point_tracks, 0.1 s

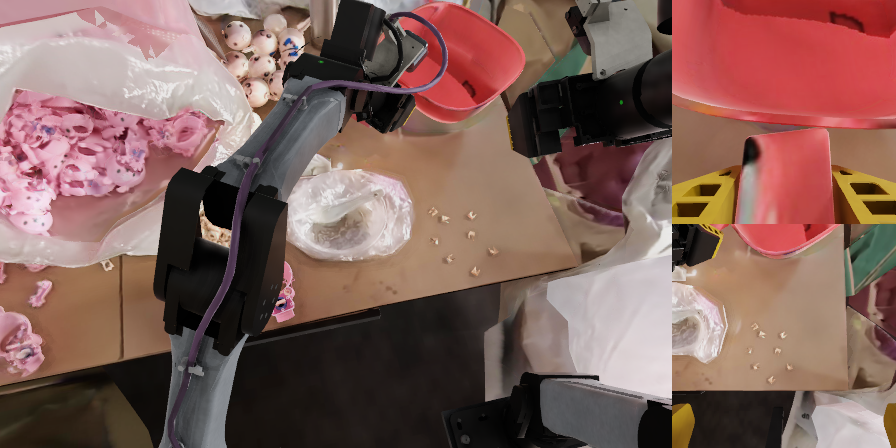R 243 -105 513, -10 -2 100, 98 -18 9, 93. L 84 -192 760, 47 -14 87, 73 61 -29, 37. Camera 727, 0 -43 -90
0: (655.6, 95.4, 0.393)
1: (518.6, 131.7, 0.508)
2: (620.7, 114.2, 0.518)
10: (356.9, 92.2, 0.656)
11: (404.8, 109.3, 0.752)
12: (376.5, 89.4, 0.769)

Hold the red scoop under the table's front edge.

10: (355.5, 96.1, 0.650)
11: (394.6, 107.0, 0.752)
12: (384.6, 99.9, 0.758)
